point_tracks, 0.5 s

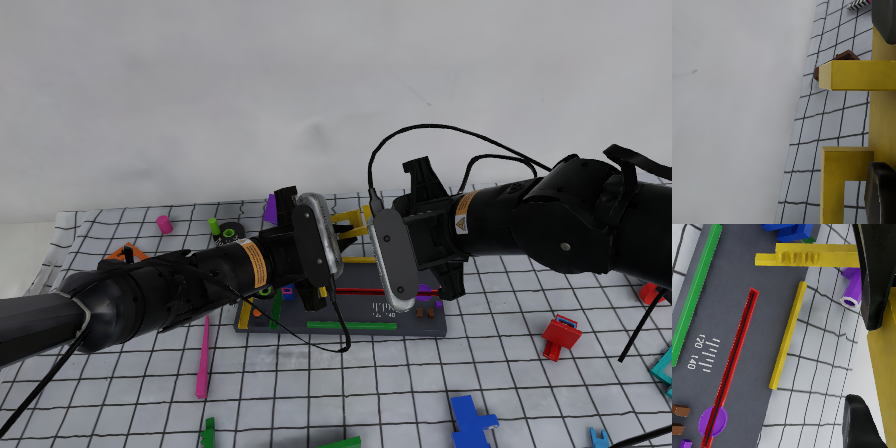R 69 10 483, -40 8 91, -27 -96 -4, 27. L 10 14 526, 72 -21 66, 25 97 4, 8. Camera 577, -4 -69 -72
0: (466.9, 224.4, 0.373)
1: (401.1, 251.6, 0.484)
2: (390.4, 212.7, 0.482)
10: (265.3, 260.9, 0.446)
11: (346.8, 245.9, 0.526)
12: (341.3, 224.6, 0.525)

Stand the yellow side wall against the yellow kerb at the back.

0: (464.0, 220.6, 0.375)
1: (395.2, 235.9, 0.485)
2: (391.0, 219.3, 0.484)
10: (265.1, 260.5, 0.446)
11: (345.8, 242.5, 0.526)
12: (341.9, 227.2, 0.525)
